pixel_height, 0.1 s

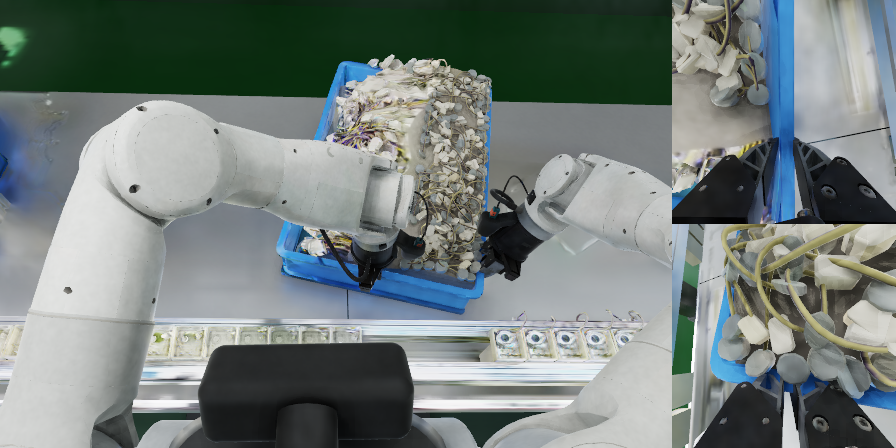R 306 786 402, -42 89 -18, 13 25 96, 0. L 94 755 390, 10 99 4, -24 6 -97, 15. Camera 850, 3 84 55, 100 -3 0

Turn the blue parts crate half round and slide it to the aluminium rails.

R482274064500501498500 L372271094500500500498
